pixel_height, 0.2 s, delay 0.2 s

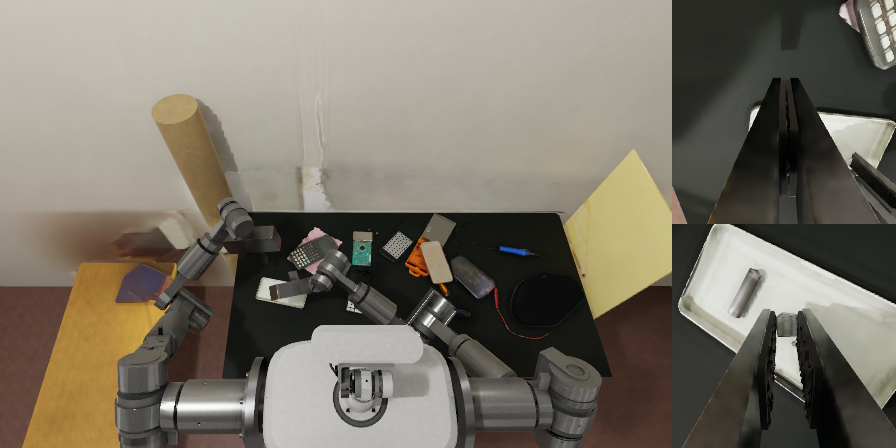R -147 1270 531, -39 88 29, 90 29 32, 10. L -224 1227 625, 18 98 0, 98 -18 -2, 0. Camera 1316, 1 85 53, 100 -1 0

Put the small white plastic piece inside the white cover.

R285292026501500500498 L265259089
